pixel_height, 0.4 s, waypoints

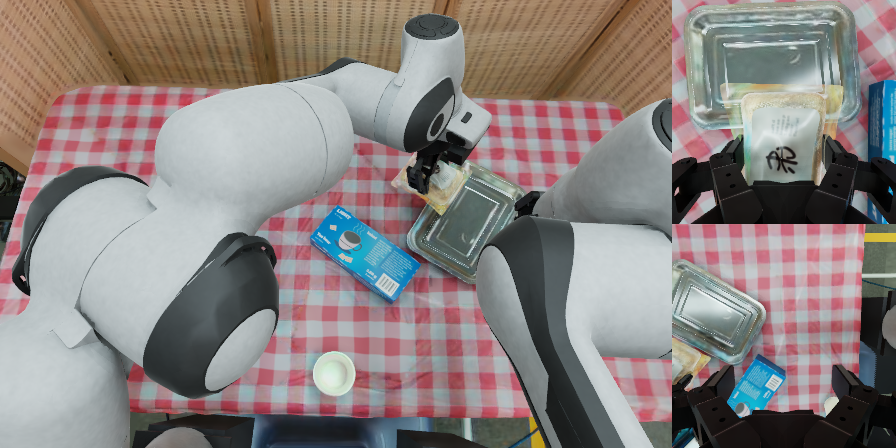R 250 566 150, 2 100 -1, -6 0 -100, 85. L 196 749 380, 21 96 -17, -59 -1 -80, 64. Camera 874, 1 94 35, 100 -1 0

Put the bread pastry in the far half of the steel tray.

L482187083503494501499
